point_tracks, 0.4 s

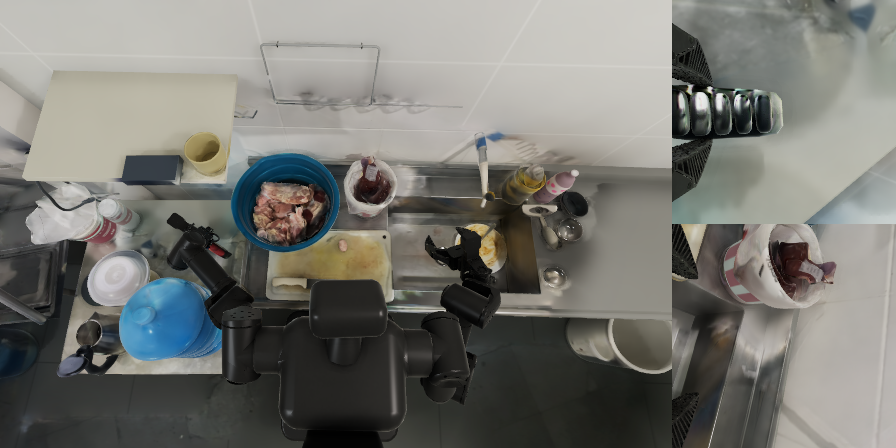R 349 18 1182, -22 -58 79, 96 -27 7, 95. L -556 65 1479, -29 8 95, 55 -80 24, 48. Camera 1506, 0 -29 -96
0: (457.4, 252.1, 1.088)
1: (423.8, 233.8, 1.178)
2: (455.9, 224.7, 1.186)
10: (201.7, 238.2, 1.365)
11: (208.8, 232.9, 1.487)
12: (198.5, 246.1, 1.471)

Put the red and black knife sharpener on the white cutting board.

10: (200.0, 234.7, 1.276)
11: (204.2, 230.0, 1.393)
12: (199.4, 234.4, 1.388)
